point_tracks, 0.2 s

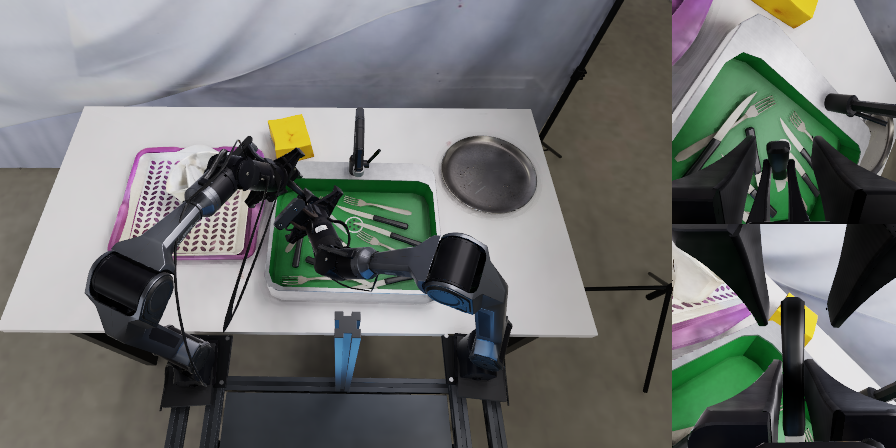R -71 -62 953, -31 -62 73, 69 -67 -28, 16. L -106 -97 933, 35 -2 94, 71 -65 -27, 43. Camera 974, 0 -47 -88
0: (319.6, 229.7, 0.866)
1: (299.9, 202.4, 0.958)
2: (310.4, 191.7, 0.948)
10: (261.5, 176.1, 0.820)
11: (298.5, 171.4, 0.924)
12: (279.7, 190.4, 0.942)

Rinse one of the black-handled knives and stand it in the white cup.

0: (319.6, 229.8, 0.866)
1: (302.2, 200.1, 0.955)
2: (308.1, 194.1, 0.950)
10: (263.3, 177.3, 0.824)
11: (300.1, 173.2, 0.928)
12: (281.7, 191.9, 0.944)
